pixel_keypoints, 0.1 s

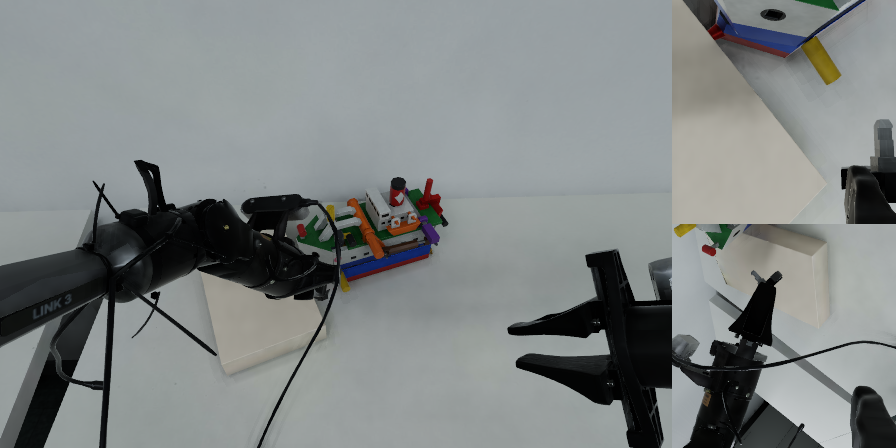R 171 106 365, -68 19 71, 17 98 -9, 21. L -32 82 558, 41 32 85, 90 -1 -43, 17. Camera 585, -3 -68 -73

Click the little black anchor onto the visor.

R875691501707645523719702537 L438556573478585582466580565
